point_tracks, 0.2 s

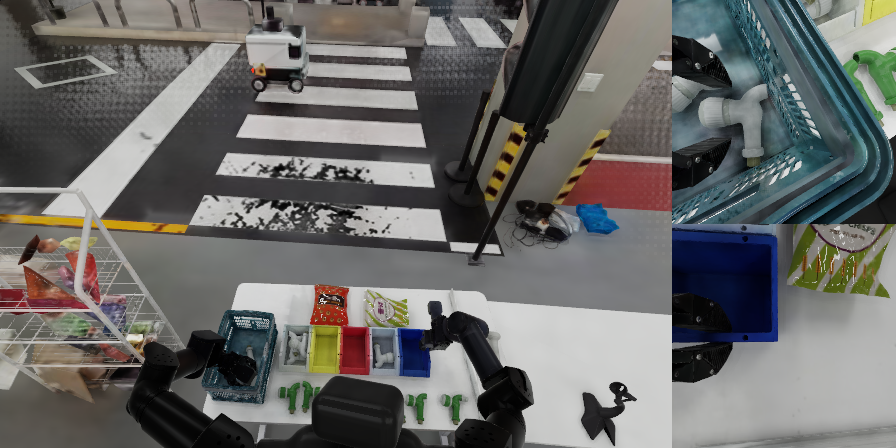R 370 505 1357, 0 56 83, 100 4 -2, 10. L -346 594 1294, 21 63 74, -49 73 -48, 62. Camera 1386, 1 -70 -72
0: (433.7, 339.2, 1.258)
1: (422.7, 347.0, 1.358)
2: (430.2, 347.4, 1.357)
10: (233.7, 366.6, 1.205)
11: (240.8, 386.4, 1.274)
12: (253.7, 366.5, 1.313)

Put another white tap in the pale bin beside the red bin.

0: (433.8, 339.2, 1.258)
1: (424.0, 347.1, 1.358)
2: (428.9, 347.4, 1.357)
10: (234.1, 367.0, 1.212)
11: (241.6, 386.1, 1.283)
12: (253.6, 367.4, 1.320)
